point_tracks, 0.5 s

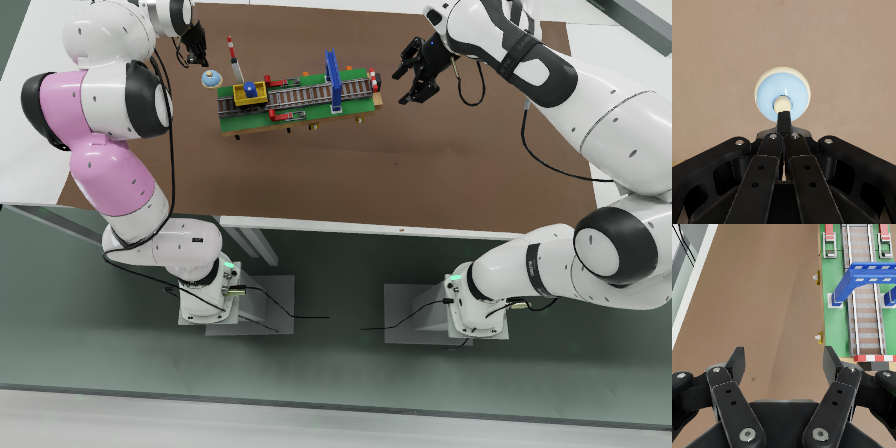R 154 -327 908, -53 33 78, -17 -94 28, 70. L -407 -497 1156, 0 29 96, 8 -95 29, 0. Camera 1042, 1 -30 -95
0: (435.8, 55.7, 0.814)
1: (403.4, 105.2, 0.895)
2: (395.4, 74.1, 0.921)
10: (190.1, 32.9, 1.042)
11: (205.0, 60.5, 1.159)
12: (203.8, 65.9, 1.154)

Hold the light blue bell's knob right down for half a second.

0: (450.0, 59.3, 0.810)
1: (418.2, 109.2, 0.894)
2: (409.6, 78.0, 0.920)
10: (190.1, 33.0, 1.042)
11: (205.0, 60.6, 1.160)
12: (203.8, 65.9, 1.154)
